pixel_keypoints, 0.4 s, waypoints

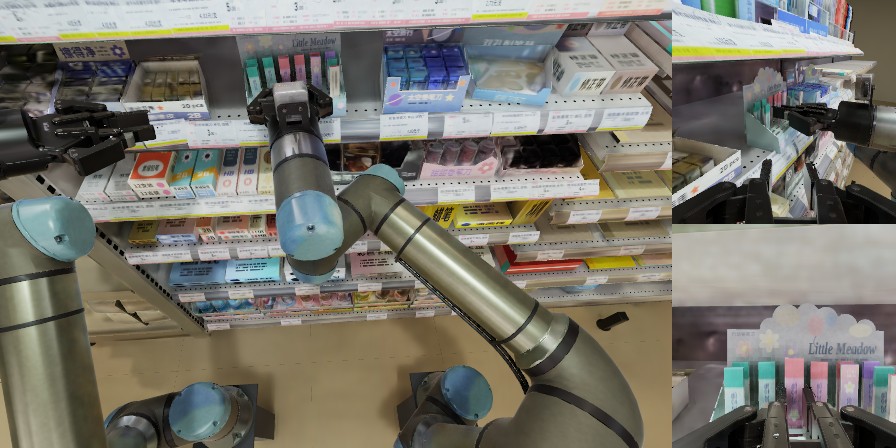R -82 -237 554, -17 -81 55, 99 -14 9, 16. L -271 -136 464, 81 -30 51, 55 69 -47, 30. Camera 1625, -1 -56 -83

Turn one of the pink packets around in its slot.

R458362506445293507458291505 L198376498312368501303342496
